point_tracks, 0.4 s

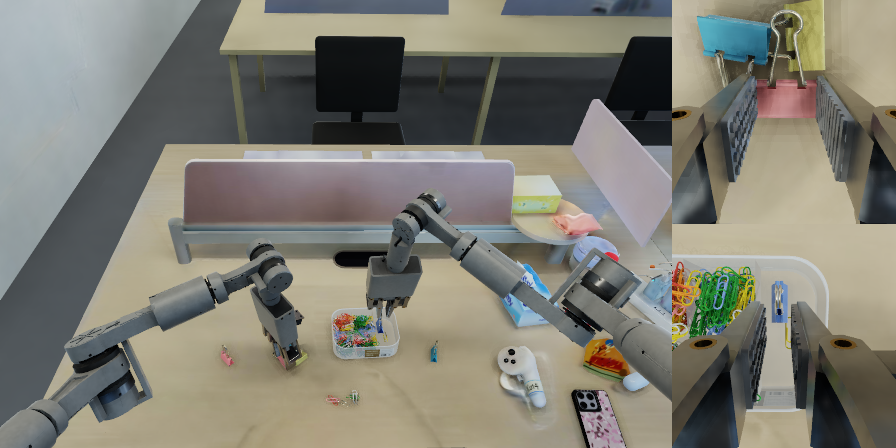R 105 190 1063, -3 57 82, 100 -4 7, 13. L -110 286 1039, 6 74 67, 61 50 -61, 31. Camera 918, 1 -76 -65
0: (390.5, 284.6, 0.964)
1: (376.2, 310.6, 1.062)
2: (391.0, 309.8, 1.064)
10: (277.1, 323.2, 0.959)
11: (291.4, 364.6, 1.024)
12: (278.5, 348.8, 1.055)

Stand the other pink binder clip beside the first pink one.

0: (390.5, 284.6, 0.964)
1: (375.9, 310.6, 1.062)
2: (391.4, 309.8, 1.064)
10: (276.1, 320.7, 0.953)
11: (290.0, 361.9, 1.019)
12: (278.2, 347.4, 1.048)
